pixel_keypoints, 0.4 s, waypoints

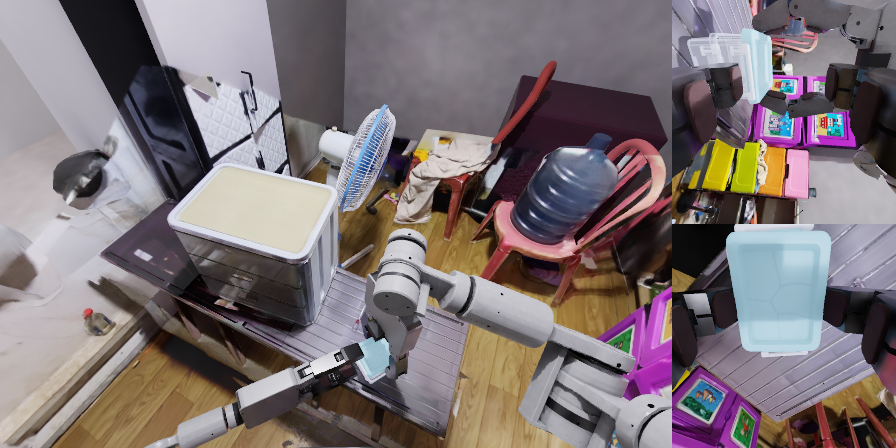R 120 345 862, 0 69 72, -41 -66 63, 80. L 46 345 803, 90 -23 37, 11 -70 -71, 101. Base. Camera 942, 0 -69 -73

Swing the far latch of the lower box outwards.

R549661500549703519540678483 L482729511529687514522713506 B500500499
